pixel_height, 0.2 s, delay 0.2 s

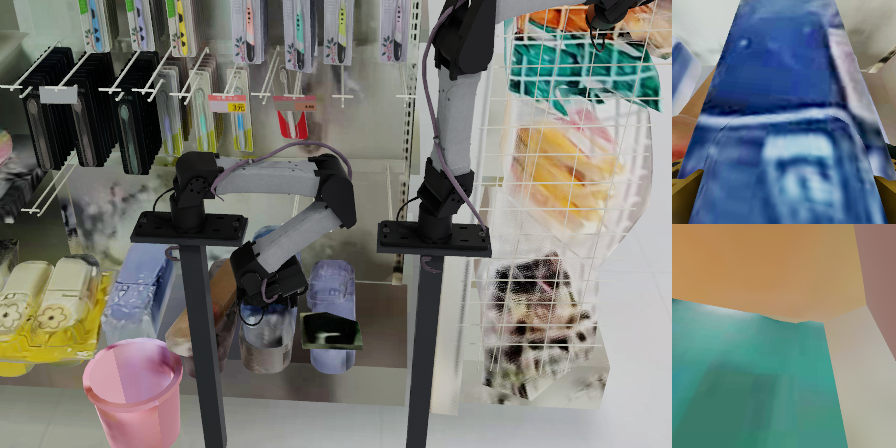R 472 611 1517, 5 54 84, 100 -2 -5, 94. L -151 1212 1456, 2 64 77, 100 -2 -2, 79. Camera 1418, 0 57 82, 100 0 0

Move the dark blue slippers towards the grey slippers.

R584029806 L264298194497500502489
